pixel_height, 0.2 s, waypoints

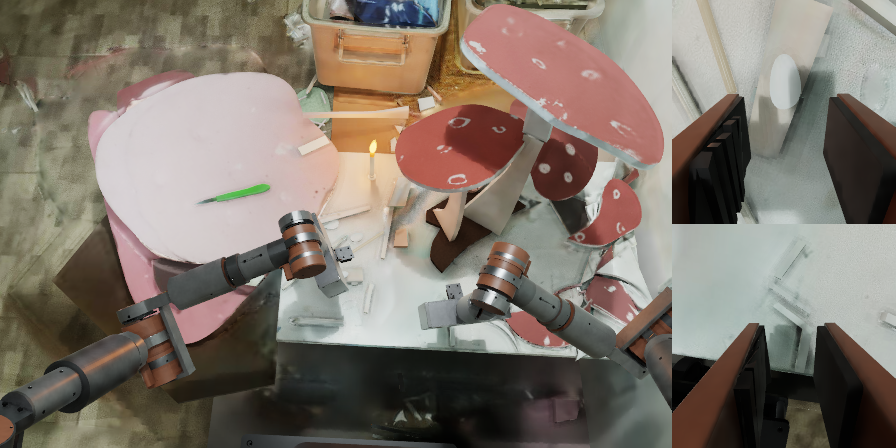R 216 1105 324, -2 98 21, 99 -1 12, 20. L -14 1136 430, 20 98 7, 34 0 -94, 29. Camera 1201, -1 90 43, 100 1 0

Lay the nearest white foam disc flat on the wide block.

R451316096500500500501 L313264101501499499499
